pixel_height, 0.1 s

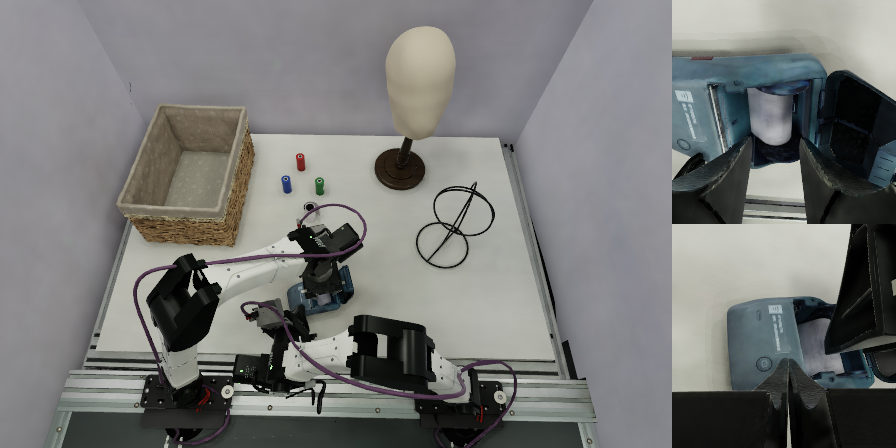R -82 933 320, 5 20 98, 89 -45 5, 0. L -26 928 360, 1 96 27, 98 -6 20, 34. Camera 991, 0 86 51, 100 0 0

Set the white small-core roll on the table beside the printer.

R303314029488500498500 L323289066507498497499
